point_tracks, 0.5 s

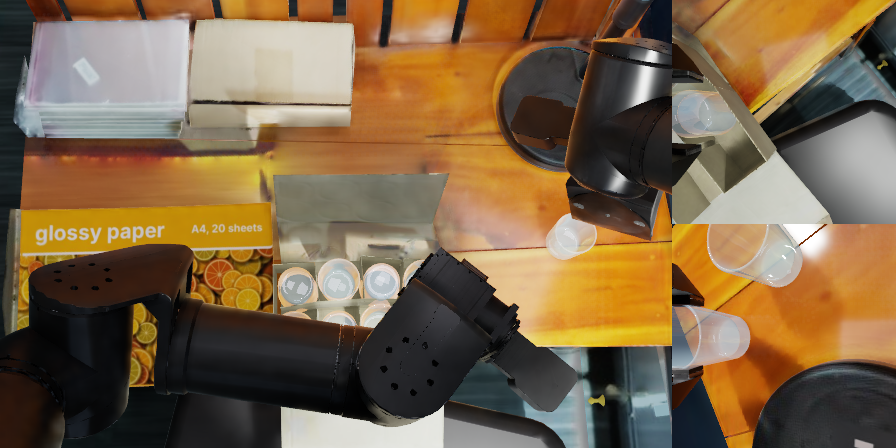R 358 -27 960, 34 37 87, 42 -88 21, 43. L 107 115 903, 1 23 97, -63 76 -17, 48. Camera 990, 0 -23 -97
0: (632.8, 157.8, 0.856)
1: (625.6, 225.2, 0.954)
2: (643.4, 178.8, 0.967)
10: (444.0, 312.6, 0.786)
11: (412.5, 349.2, 0.897)
12: (449.2, 302.1, 0.909)

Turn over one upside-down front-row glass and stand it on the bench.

0: (632.3, 157.1, 0.857)
1: (623.2, 229.1, 0.953)
2: (644.5, 173.5, 0.970)
10: (443.9, 312.7, 0.787)
11: (412.0, 349.6, 0.897)
12: (449.1, 302.1, 0.909)
